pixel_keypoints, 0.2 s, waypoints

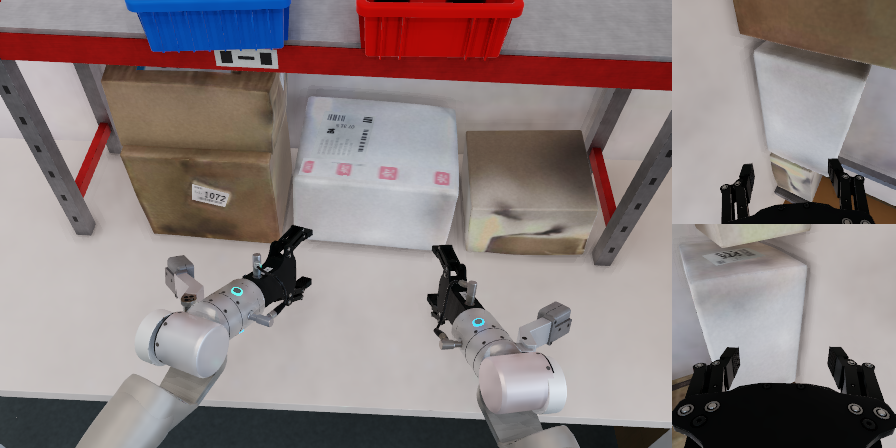R 145 73 903, -20 -39 90, -4 92 39, 71. L -46 49 901, 48 -31 82, 3 -93 -37, 71. Camera 868, 0 -61 -79

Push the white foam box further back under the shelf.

done
